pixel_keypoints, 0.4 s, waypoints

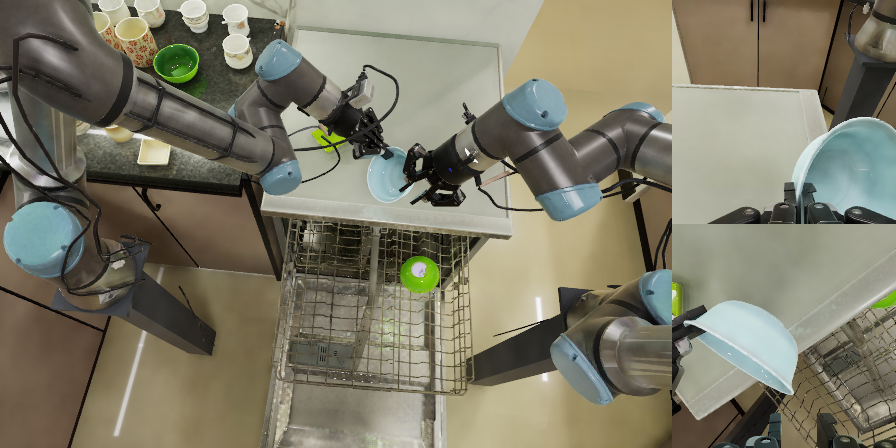R 146 -61 865, -42 33 84, 67 74 4, 28. L 108 -153 955, 71 45 55, -16 86 -49, 6. Camera 940, 2 -41 -91

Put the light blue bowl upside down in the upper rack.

R614408499566434499584465499 L513345499552399499553387496
